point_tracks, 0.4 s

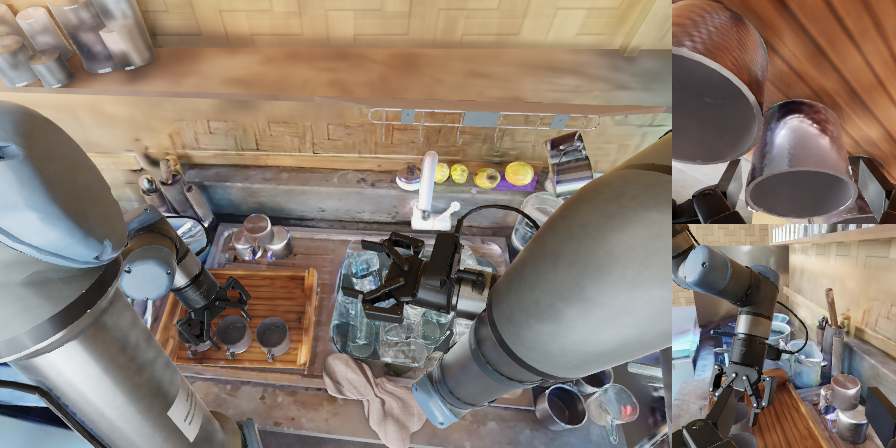R 27 70 663, -91 -18 37, 36 -77 52, 87. L -216 229 847, 41 77 50, 68 -62 39, 79. Camera 870, -5 -58 -82
0: (424.2, 283.2, 0.619)
1: (340.6, 294.4, 0.635)
2: (362.6, 240.7, 0.691)
10: (201.1, 294.0, 0.787)
11: (251.7, 316.1, 0.866)
12: (215.0, 350.0, 0.827)

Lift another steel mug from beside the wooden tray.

0: (424.1, 283.2, 0.619)
1: (340.5, 294.6, 0.635)
2: (362.6, 240.5, 0.691)
10: (197.0, 289.1, 0.768)
11: (249.1, 312.1, 0.847)
12: (211.5, 346.5, 0.808)
